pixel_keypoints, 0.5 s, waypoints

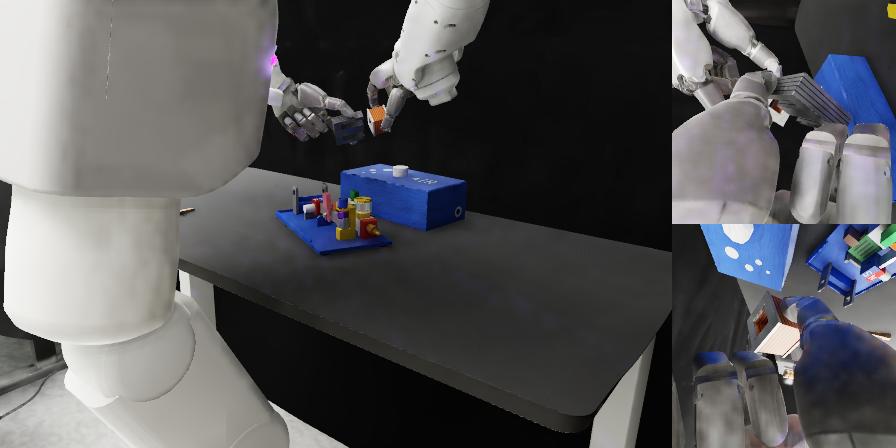R 96 -208 1121, 0 67 74, 14 73 -67, 35, tips -43 -78 196, -41 -122 197, -19 -80 97, 0 -82 92, 20 -87 81. L 23 -190 1114, 76 47 -45, 10 60 80, 59, tips -50 68 199, -49 137 200, -17 78 100, 1 80 93, 21 82 84. Camera 347, 0 -95 -30

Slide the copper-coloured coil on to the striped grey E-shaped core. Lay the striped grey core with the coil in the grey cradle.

R549267500544341489545350509t500500500m500500500l500500500 L468323500512367485511347516r500500500
